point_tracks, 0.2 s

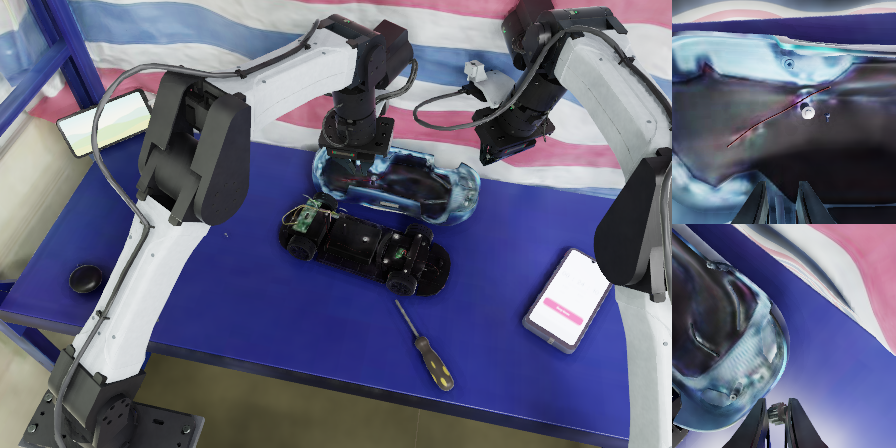R 232 -104 800, -16 44 88, 90 -30 31, 11. L 37 -92 842, 8 49 87, 97 17 -19, 16. Camera 698, 1 -59 -81
0: (527.0, 105.3, 0.694)
1: (480.7, 158.5, 0.796)
2: (497.3, 153.1, 0.805)
10: (355.4, 115.8, 0.738)
11: (370.4, 167.9, 0.839)
12: (348.2, 164.6, 0.846)

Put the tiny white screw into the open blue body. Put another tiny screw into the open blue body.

0: (512.0, 104.6, 0.688)
1: (471.0, 155.2, 0.793)
2: (482.7, 153.2, 0.798)
10: (354.1, 87.7, 0.697)
11: (373.2, 141.6, 0.800)
12: (349.9, 138.9, 0.808)
